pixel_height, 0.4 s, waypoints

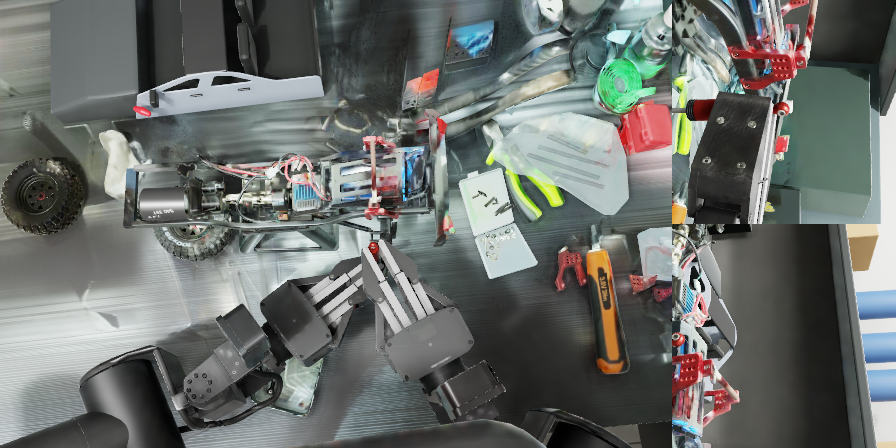R -2 687 126, -47 -3 88, 88 5 47, 11. L -12 746 124, 79 7 61, 61 -9 -79, 7. Camera 852, -6 97 23, 100 7 0

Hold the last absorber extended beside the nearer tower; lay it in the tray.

R378252167500500500489 L370267101500499500493
